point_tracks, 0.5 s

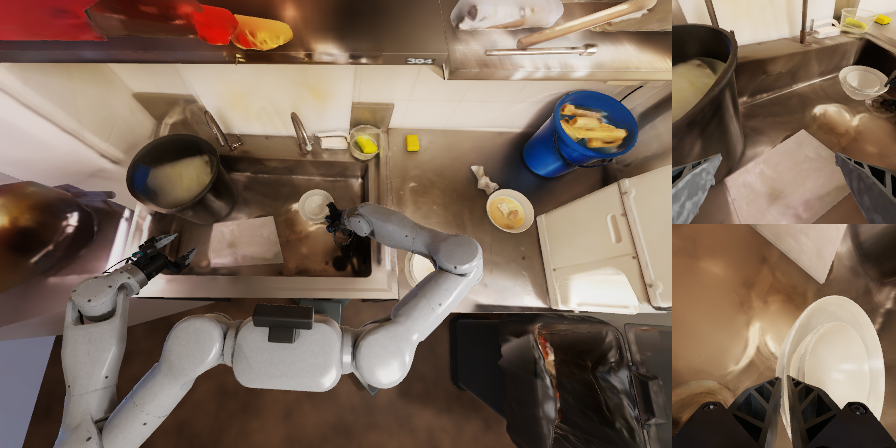R -39 -20 1052, -57 -3 82, -47 -81 -35, 2. L -478 61 829, 38 -51 77, 89 44 -14, 83. Camera 1140, 0 -30 -95
0: (343.9, 219.4, 0.954)
1: (327.6, 221.2, 1.056)
2: (324.9, 216.7, 1.049)
10: (150.3, 267.3, 0.736)
11: (198.4, 250.5, 0.822)
12: (172.4, 235.9, 0.836)

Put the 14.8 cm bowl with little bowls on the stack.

0: (344.0, 215.7, 0.920)
1: (326.8, 217.4, 1.022)
2: (324.3, 213.2, 1.015)
